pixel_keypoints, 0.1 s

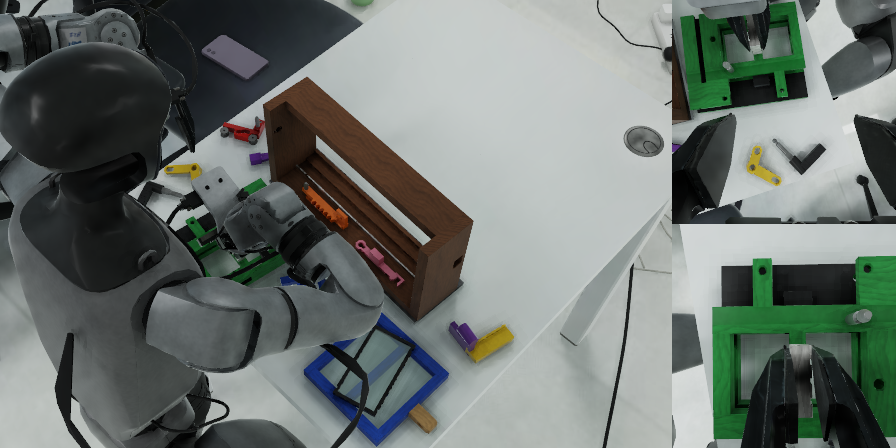R -151 20 1181, -29 12 95, 81 -49 31, 13. L -238 -93 1143, 27 87 40, -89 39 -25, 79. Camera 1054, 0 -55 -84

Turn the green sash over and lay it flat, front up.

R410513505388533506399521503 L295275500292420499362378500
